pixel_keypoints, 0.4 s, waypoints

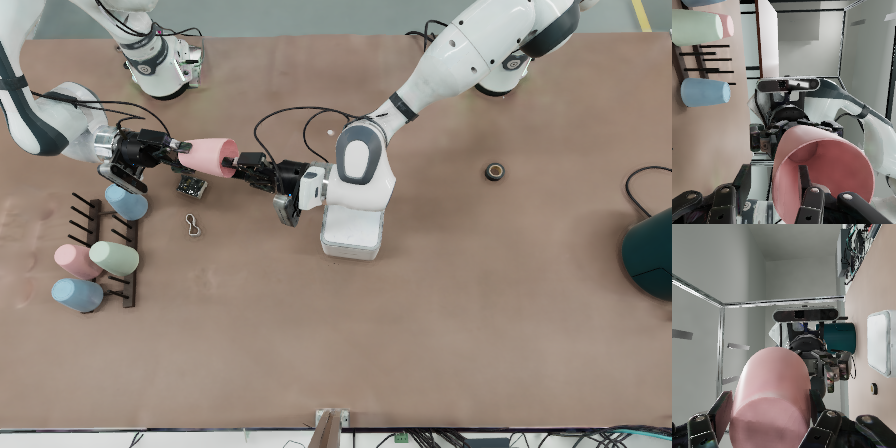R -295 -143 849, 96 15 -25, 18 37 91, 64. L -229 -124 869, -97 -19 14, -6 -35 -93, 40. Camera 1054, -2 -35 -94

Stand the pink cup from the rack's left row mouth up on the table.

R315391500357392522368408480 L449427499392402496402424503
